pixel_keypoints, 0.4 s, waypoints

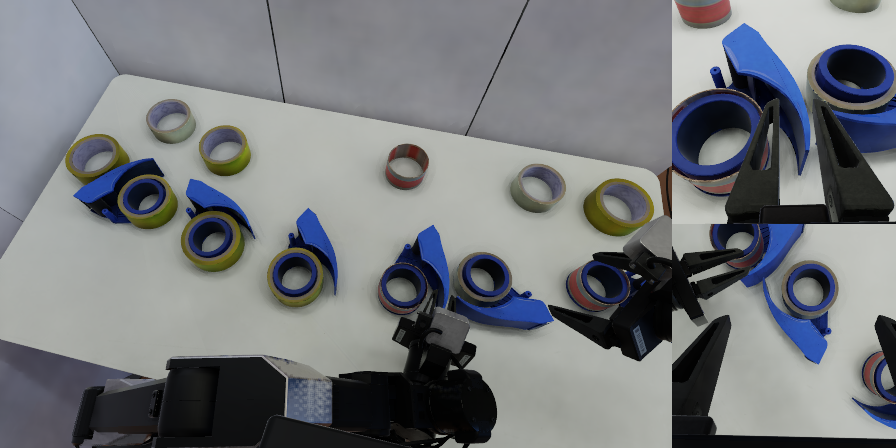R 283 70 458, -44 -15 89, 75 -61 27, 90. L 162 118 609, 36 -69 63, 93 33 -17, 23. Camera 690, 0 -42 -91

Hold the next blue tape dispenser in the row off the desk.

R871648501717640499775542501 L596730498627628495597611496
